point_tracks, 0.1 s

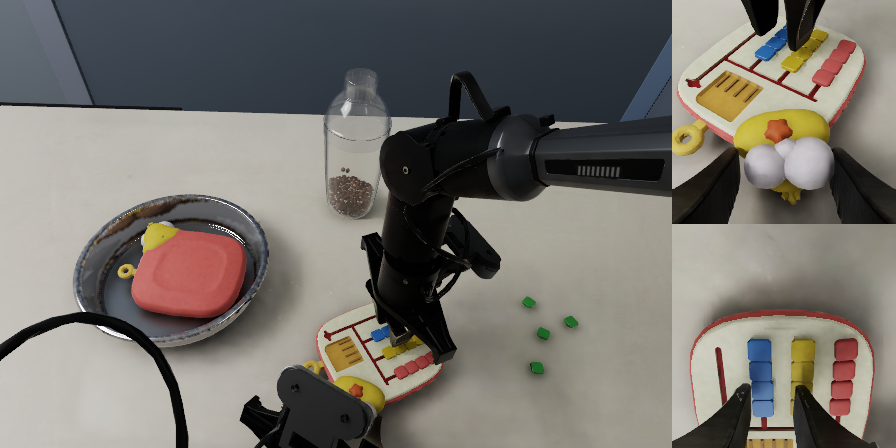R 69 121 532, -6 71 70, 40 66 -63, 23. L 13 199 475, 40 -13 91, 86 39 -32, 53. Camera 509, 4 -68 -73
0: (412.7, 261.0, 0.447)
1: (385.8, 313.1, 0.545)
2: (403.7, 342.9, 0.518)
10: (293.1, 490.4, 0.366)
11: (380.0, 433.0, 0.463)
12: (319.1, 396.0, 0.487)

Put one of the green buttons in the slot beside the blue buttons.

0: (447.4, 258.2, 0.447)
1: (415.8, 307.7, 0.548)
2: (431.6, 340.9, 0.517)
10: (293.0, 490.3, 0.366)
11: (362.7, 422.5, 0.470)
12: (334.9, 405.7, 0.480)
